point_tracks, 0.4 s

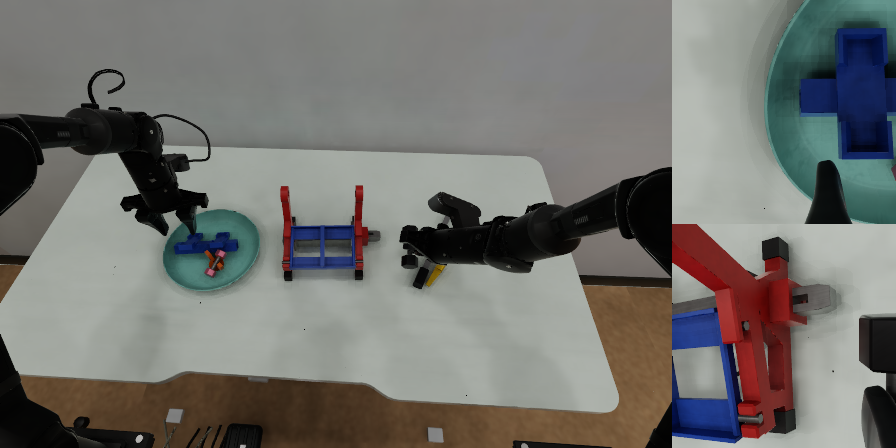R 143 43 669, -42 8 90, 88 27 39, 10. L -304 7 684, 0 66 75, 100 -5 4, 47. Camera 658, 0 -58 -82
0: (458.3, 245.2, 0.561)
1: (405.3, 244.8, 0.663)
2: (417.9, 248.6, 0.675)
10: (154.9, 181.0, 0.594)
11: (196.5, 226.6, 0.685)
12: (161.6, 228.3, 0.683)

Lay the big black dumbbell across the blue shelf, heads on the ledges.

0: (426.0, 239.4, 0.547)
1: (377.9, 235.5, 0.650)
2: (386.7, 237.6, 0.658)
10: (154.9, 180.9, 0.594)
11: (196.5, 226.5, 0.685)
12: (161.6, 228.2, 0.683)
